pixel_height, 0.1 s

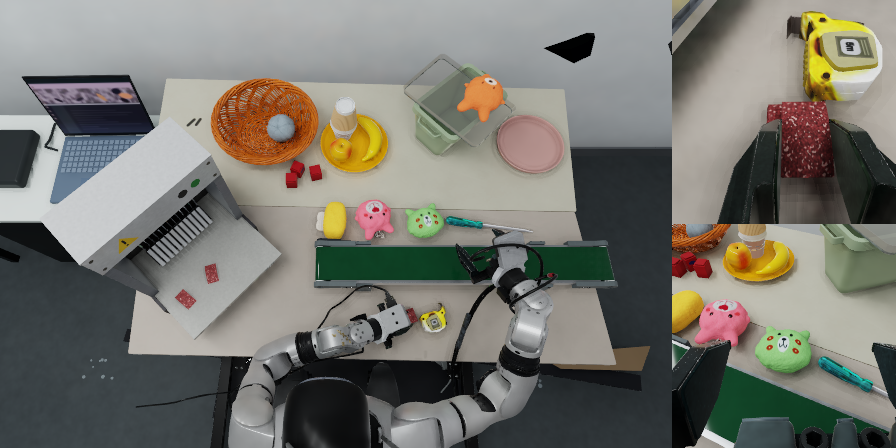R 289 808 271, -34 43 84, 93 1 37, 82. L 169 1010 142, 80 53 29, 34 -1 -94, 25. Camera 1034, 0 93 36, 100 0 0

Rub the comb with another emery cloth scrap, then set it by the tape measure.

R478241226 L409319022501500498523
